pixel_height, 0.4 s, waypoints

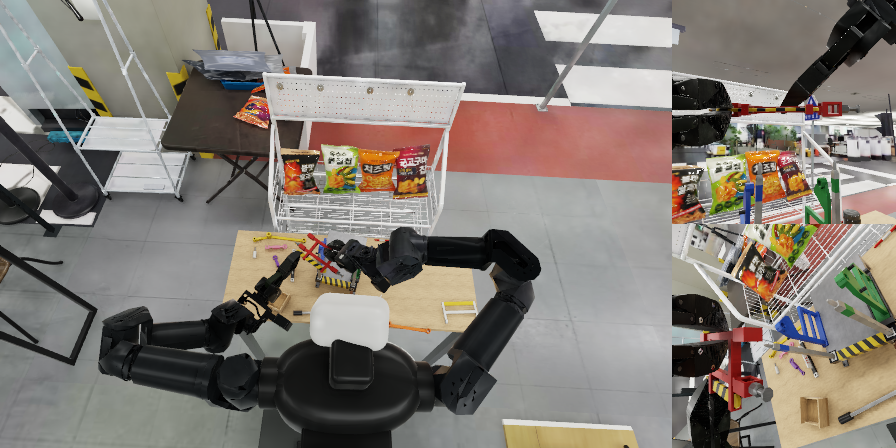R 2 1054 550, -48 70 53, -61 17 -77, 9. L -95 1071 533, 60 -17 78, 11 98 13, 3. Camera 1408, 2 85 52, 100 -3 0

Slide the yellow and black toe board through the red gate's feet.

R328248355500500500491 L301258336500500500497
